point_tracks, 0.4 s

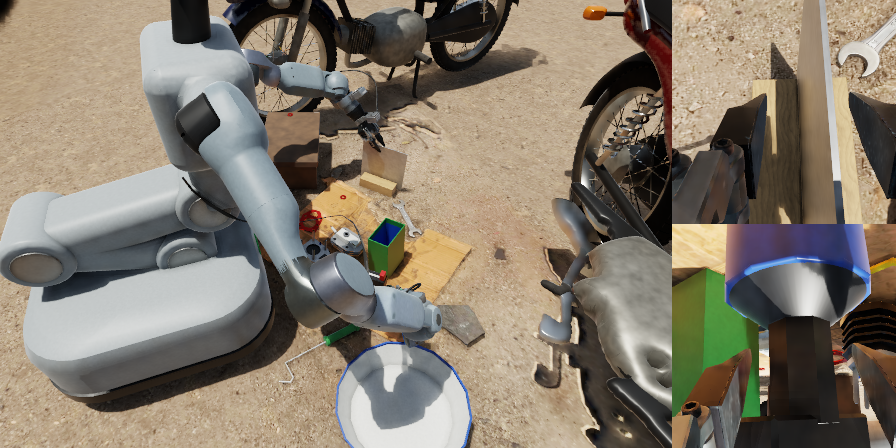R 121 197 1198, -23 -7 97, -94 28 -20, 54. L 180 -307 1608, 61 74 29, -48 64 -60, 41. Camera 1109, 0 -71 -71
0: (391.2, 300.5, 1.081)
1: (387.9, 286.3, 1.205)
2: (365.1, 294.0, 1.190)
10: (363.3, 123.0, 1.573)
11: (377.8, 151.3, 1.590)
12: (384.2, 143.3, 1.626)

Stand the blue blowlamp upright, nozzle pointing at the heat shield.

0: (389.6, 299.6, 1.094)
1: (386.7, 285.5, 1.218)
2: (363.9, 293.2, 1.203)
10: (363.3, 122.9, 1.573)
11: (377.7, 151.3, 1.589)
12: (384.2, 143.2, 1.626)
